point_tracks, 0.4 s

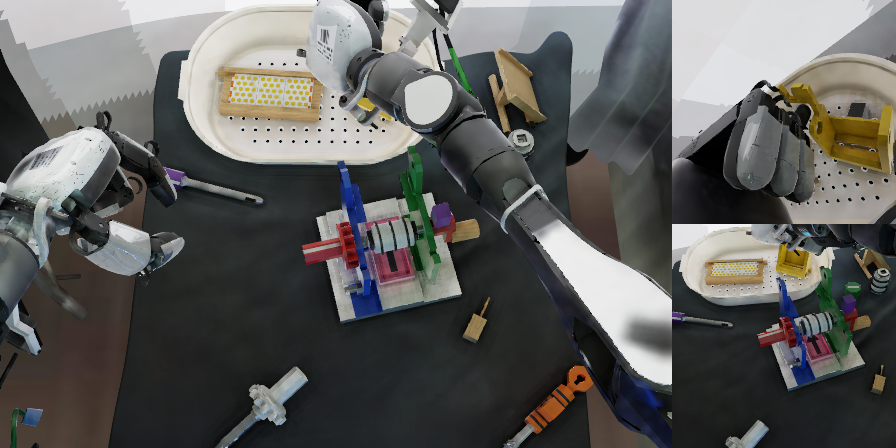R 61 -204 906, 38 -10 92, 82 49 -29, 75, tips 9 123 82, 13 22 89, 20 76 14, 36 76 4, 53 77 -6. L -156 -4 710, 93 -3 36, -21 -87 46, 32, tips 43 -99 62, 39 -42 65, 22 -65 6, 36 -66 -10, 51 -64 -22. Camera 843, -2 -37 -93
0: (350.7, 39.0, 0.795)
1: (354.1, 34.8, 0.919)
2: (421.6, 69.4, 0.892)
3: (0.009, 0.123, 0.082)
4: (0.013, 0.022, 0.089)
5: (0.020, 0.076, 0.014)
6: (0.036, 0.076, 0.004)
7: (0.053, 0.077, -0.006)
10: (28.3, 224.0, 0.667)
11: (164.8, 195.8, 0.722)
12: (170.8, 244.5, 0.698)
13: (0.043, -0.099, 0.062)
14: (0.039, -0.042, 0.065)
15: (0.022, -0.065, 0.006)
16: (0.036, -0.066, -0.010)
17: (0.051, -0.064, -0.022)

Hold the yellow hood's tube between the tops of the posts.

0: (349.0, 48.0, 0.810)
1: (350.1, 42.7, 0.935)
2: (420.5, 78.9, 0.906)
10: (28.1, 223.9, 0.667)
11: (164.1, 192.7, 0.724)
12: (170.9, 247.6, 0.697)
14: (0.038, -0.042, 0.064)
